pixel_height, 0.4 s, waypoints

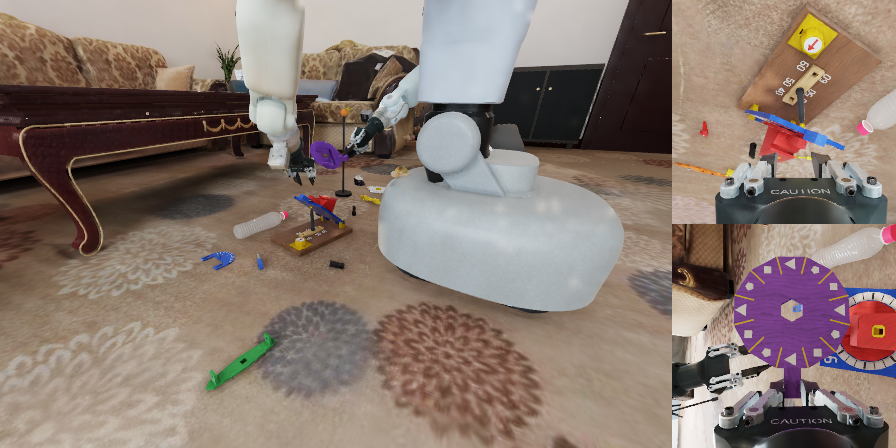R 31 178 980, -63 51 -59, 28 86 43, 18. L -92 238 849, 14 73 67, -98 3 17, 37. Camera 474, 0 41 91, 100 0 0

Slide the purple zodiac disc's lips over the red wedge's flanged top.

R358185210544514475482 L305212176465501516501
